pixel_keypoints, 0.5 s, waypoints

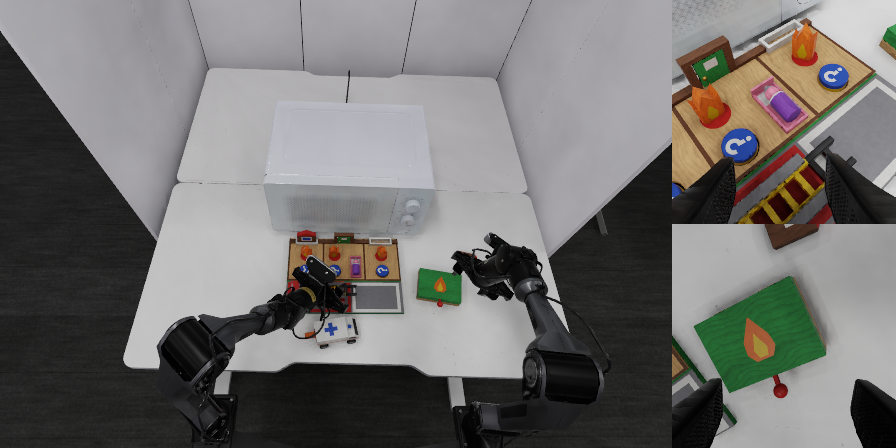R 342 145 1011, -11 32 94, 77 62 -13, 73. L -6 149 1035, 47 -18 86, 77 55 -31, 50. Camera 1073, 2 -52 -85

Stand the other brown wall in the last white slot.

R670538580637534576646587552 L420621405453612430432596424
